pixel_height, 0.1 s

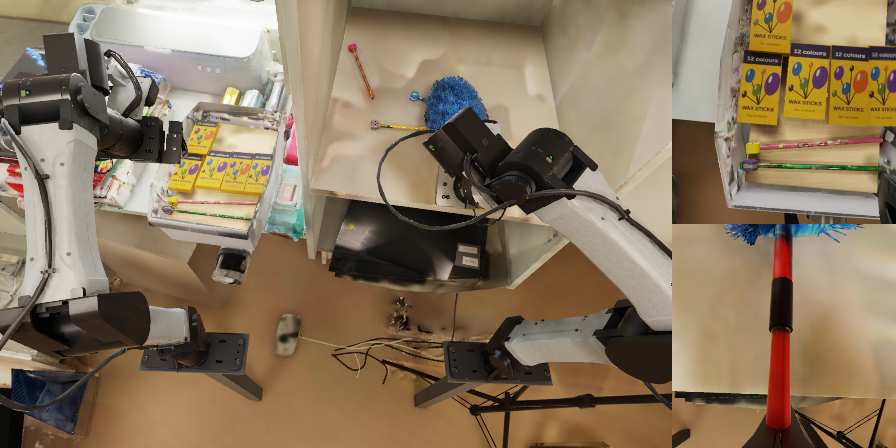R 218 534 386, 10 80 59, 99 -4 -10, 0. L -305 518 444, 4 87 50, 100 -1 -5, 98. Camera 825, 1 87 50, 100 -2 0

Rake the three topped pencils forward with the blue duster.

R474188295502505494500 L154149307
